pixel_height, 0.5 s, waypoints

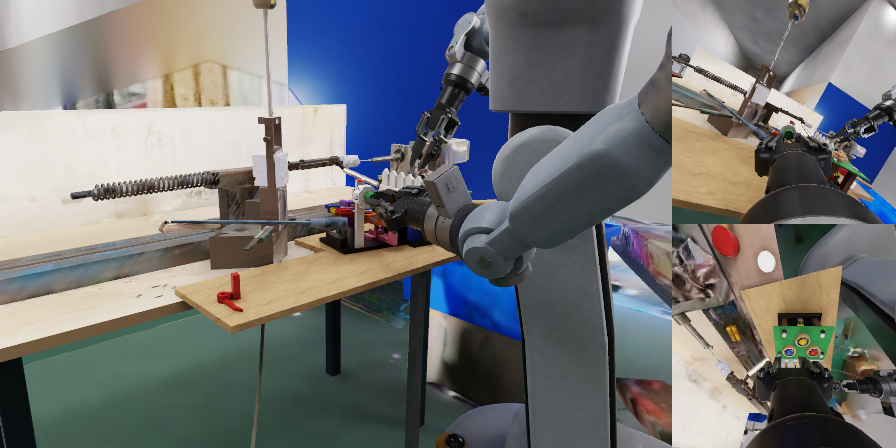R 175 143 1101, -46 86 -23, 47 2 -88, 39. L 66 180 898, -48 0 88, 78 -46 42, 21. Camera 307, 0 25 97, 100 0 0

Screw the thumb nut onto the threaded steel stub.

R419162164500500500500 L373198126461499569479
